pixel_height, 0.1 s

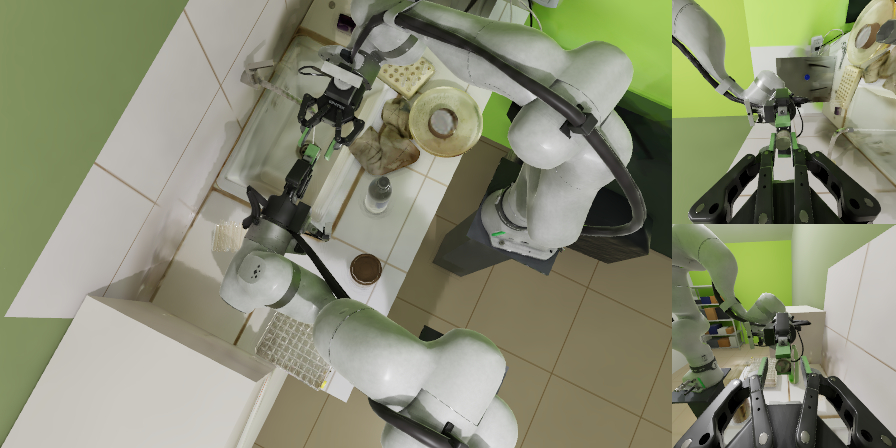R -43 1149 357, -45 0 -89, -89 1 45, 57. L -48 1148 345, 45 0 90, 1 100 0, 27. Camera 1526, 0 99 17, 100 0 0

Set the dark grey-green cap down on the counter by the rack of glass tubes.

R315148379500500501460 L313154378500500500473
